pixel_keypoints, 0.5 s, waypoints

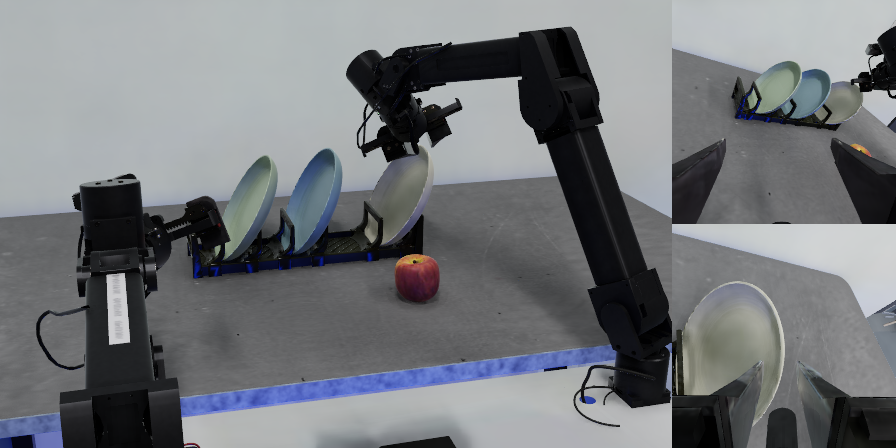R 143 -128 1429, 32 29 90, 90 -40 -19, 28. L -204 12 1081, 15 -18 97, 92 -34 -21, 90. Camera 558, 0 -94 -34

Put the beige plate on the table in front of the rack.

R568348504575397503598382503
